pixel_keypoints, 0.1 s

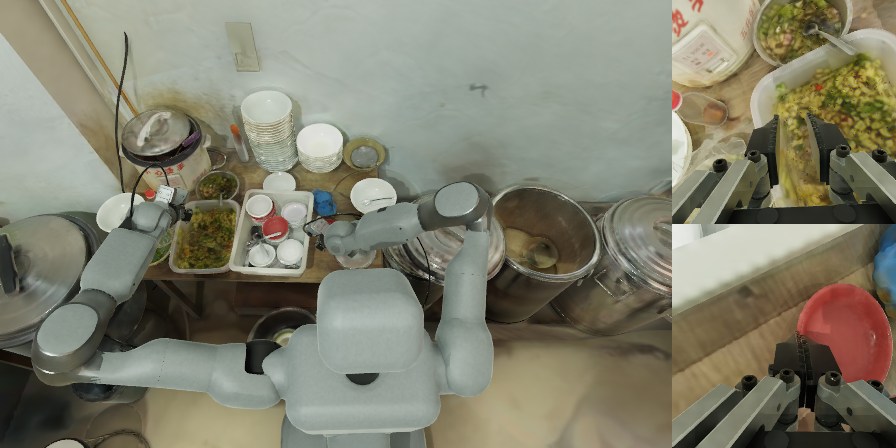R -51 49 1330, -18 3 98, 57 -81 13, 4. L -490 -45 1217, -9 -10 99, 94 33 11, 19. Camera 1189, -1 -52 -85

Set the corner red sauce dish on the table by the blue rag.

R491521501483525500489513501 L348485496368488497354477497
